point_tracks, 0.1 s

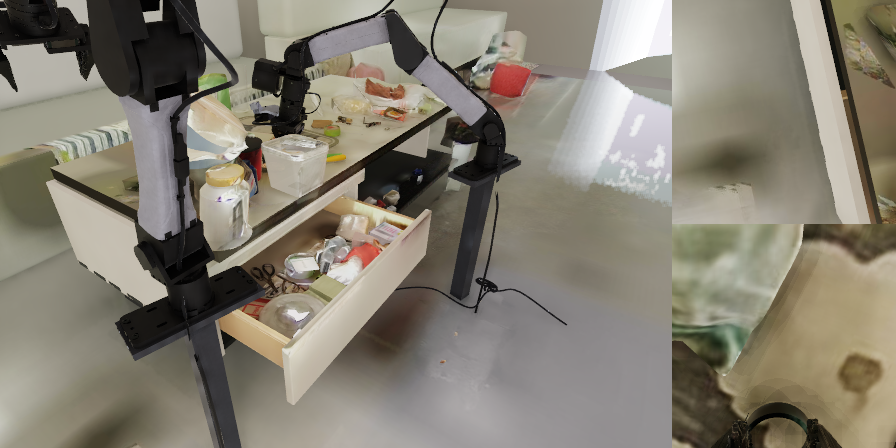R -135 -203 1130, -19 79 58, 30 -51 80, 20. L -440 -227 646, -32 56 77, 74 -35 57, 94. Camera 458, 0 -85 -53
0: (291.4, 105.8, 1.061)
1: (282.5, 151.3, 1.114)
2: (288.4, 145.7, 1.146)
10: (31.1, 1.2, 0.554)
11: (89.2, 71.0, 0.679)
12: (4.9, 82.3, 0.614)

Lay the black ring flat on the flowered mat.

0: (291.4, 105.8, 1.061)
1: (281.4, 152.3, 1.108)
2: (289.4, 144.8, 1.152)
10: (31.1, 1.1, 0.554)
11: (89.3, 70.8, 0.679)
12: (5.0, 82.2, 0.614)
